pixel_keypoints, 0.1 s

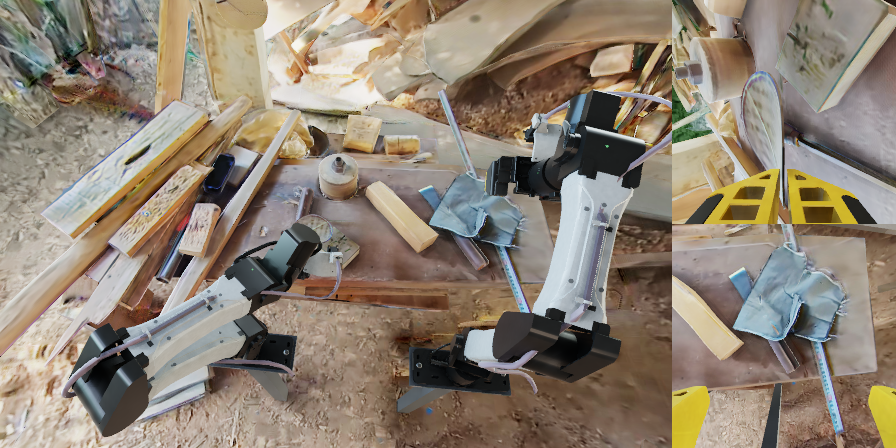R 345 -70 727, 5 6 100, 99 9 -5, 94. L -70 42 889, 19 -30 93, -11 94 33, 3. Camera 893, 2 -50 -86

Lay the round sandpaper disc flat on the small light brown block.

R719426500655439500718448500 L470584518482547511483539511
